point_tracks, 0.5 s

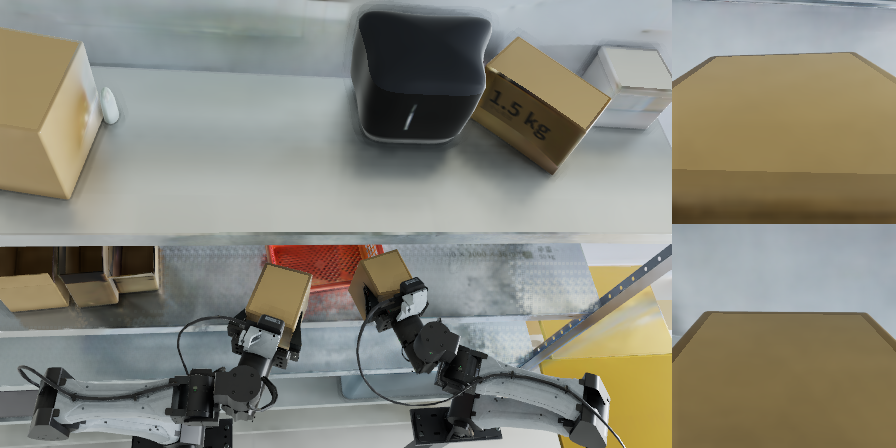R 98 117 1168, -41 -79 45, 90 -29 31, 79. L -110 159 1045, 28 -80 54, 95 30 -5, 85. Camera 1647, 15 -52 -84
0: (411.3, 332.9, 1.114)
1: (362.2, 289.0, 1.152)
2: (404.9, 273.5, 1.183)
10: (252.5, 372.8, 0.980)
11: (303.3, 320.0, 1.042)
12: (248.7, 302.5, 1.047)

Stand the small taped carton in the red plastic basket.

0: (394.2, 307.6, 1.150)
1: (358.0, 261.7, 1.198)
2: (382.9, 254.3, 1.215)
10: (260.2, 371.6, 1.005)
11: (297.2, 316.5, 1.071)
12: (264.4, 306.3, 1.071)
